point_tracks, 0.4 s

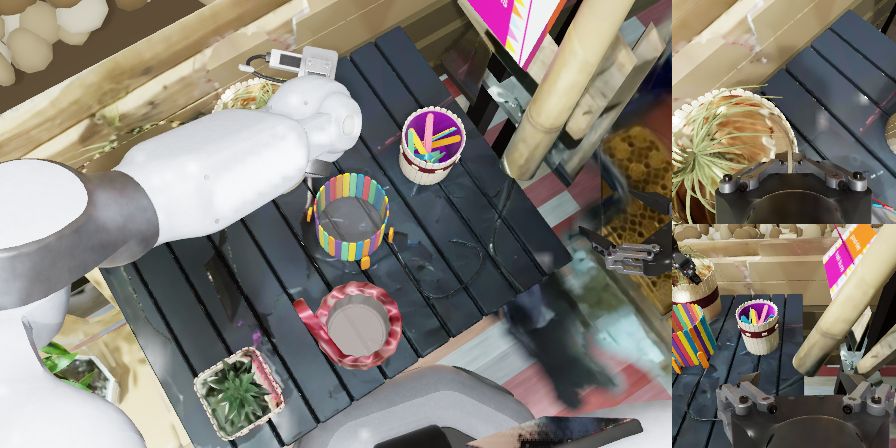R 363 -18 874, -47 -46 76, 82 -54 18, 90. L -42 -136 993, -4 -8 100, 98 17 6, 5. Camera 1036, 0 -28 -96
0: (684.9, 254.3, 0.783)
1: (576.0, 232.4, 0.864)
2: (637.1, 188.7, 0.884)
10: (309.0, 130.2, 0.874)
11: (316.7, 136.2, 0.994)
12: (300.7, 133.4, 0.992)

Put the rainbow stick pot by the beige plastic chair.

10: (309.2, 130.7, 0.874)
11: (321.5, 137.4, 0.994)
12: (295.7, 133.1, 0.992)
